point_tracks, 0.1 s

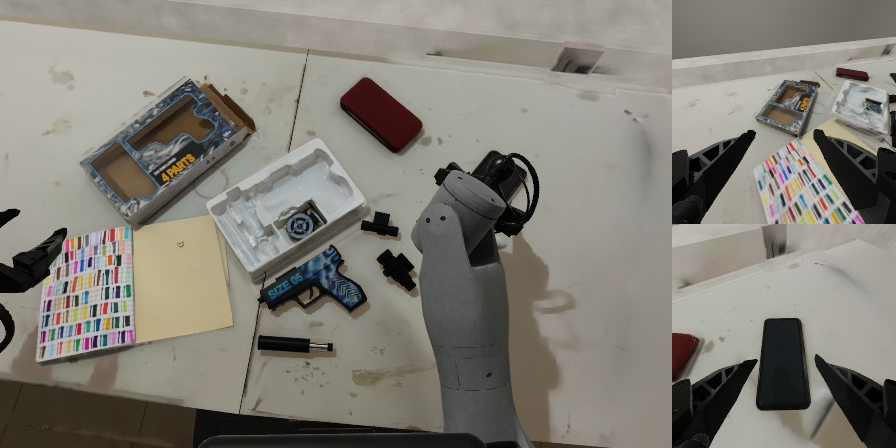R 254 -55 826, 42 -19 89, 76 61 -23, 82. L -420 -1 689, 28 -50 82, 93 34 -11, 82. Camera 806, 0 -36 -93
0: (476.0, 202.1, 0.719)
1: (462.9, 173.5, 0.837)
2: (513.7, 209.7, 0.814)
10: (-43.1, 273.5, 0.591)
11: (66.9, 236.0, 0.683)
12: (3.3, 211.1, 0.694)

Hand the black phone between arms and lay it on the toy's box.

0: (473.2, 201.4, 0.717)
1: (460.2, 173.0, 0.836)
2: (511.1, 209.1, 0.812)
